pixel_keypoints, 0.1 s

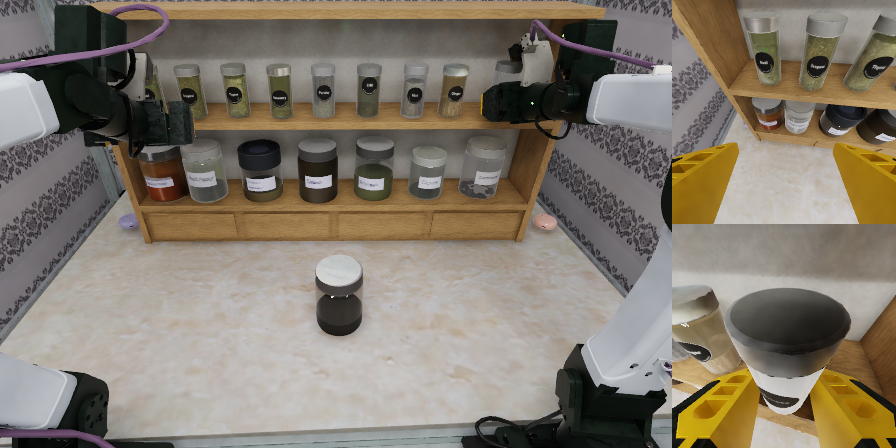R 303 -224 713, -23 -28 93, 97 -14 20, 43. L -296 -149 613, -12 -10 99, 99 -7 12, 92. Camera 530, 0 -82 -57

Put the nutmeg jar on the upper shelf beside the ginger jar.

R701324544652326544661325532 L282339500352358501275362500
